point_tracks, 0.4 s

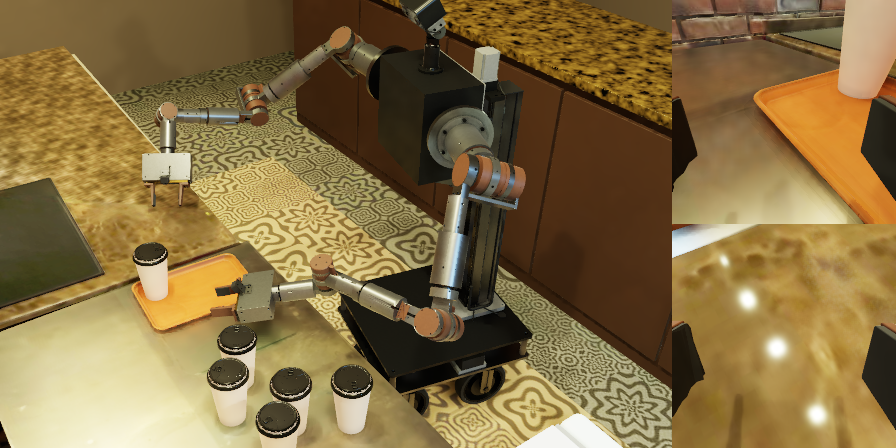R -508 -67 2301, 2 98 -18, -100 2 -4, 72. L -298 197 1941, -98 15 12, 2 -57 82, 72. Base. Camera 1338, 0 -83 -56
0: (167.6, 162.9, 2.322)
1: (182.4, 201.4, 2.303)
2: (151.7, 201.9, 2.299)
10: (264.6, 295.1, 1.927)
11: (221.2, 290.1, 1.979)
12: (216.1, 313.6, 1.903)
base: (0.000, 0.000, 0.000)

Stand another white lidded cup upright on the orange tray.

0: (167.6, 162.9, 2.322)
1: (182.4, 201.4, 2.303)
2: (151.6, 201.9, 2.299)
10: (264.5, 295.0, 1.927)
11: (221.1, 289.9, 1.979)
12: (216.0, 313.5, 1.903)
base: (-0.006, 0.005, 0.018)
